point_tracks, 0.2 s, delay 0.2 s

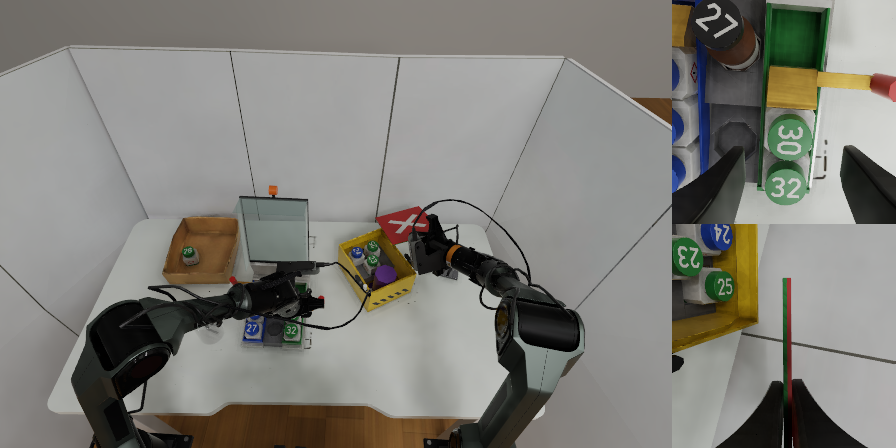R 205 33 925, -48 -29 83, -21 -88 -43, 4. L -109 207 873, -1 36 93, 100 -1 1, 55. Camera 923, 2 -65 -76
0: (449.6, 253.3, 0.826)
1: (415.7, 240.6, 0.931)
2: (414.6, 232.6, 0.920)
10: (285.0, 300.9, 0.761)
11: (306.6, 308.4, 0.874)
12: (276.0, 308.9, 0.873)

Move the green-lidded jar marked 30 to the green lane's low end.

0: (445.3, 263.9, 0.817)
1: (406.5, 252.2, 0.913)
2: (405.1, 245.9, 0.904)
10: (285.0, 300.7, 0.761)
11: (306.7, 308.3, 0.874)
12: (275.8, 308.8, 0.873)
